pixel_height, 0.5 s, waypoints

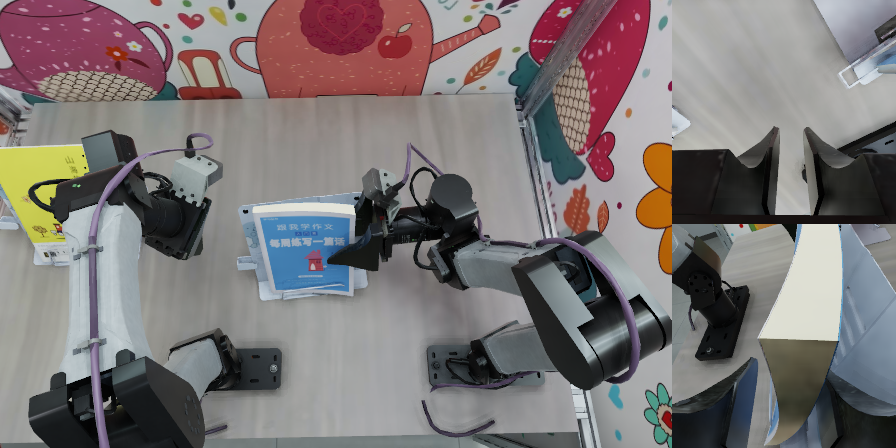R -8 669 210, -99 3 -10, -9 29 95, 44. L -245 677 217, 23 94 25, 87 -9 -48, 20. Camera 810, -1 94 35, 100 1 0

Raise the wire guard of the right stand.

R334245155504498503501 L193244132500500500501
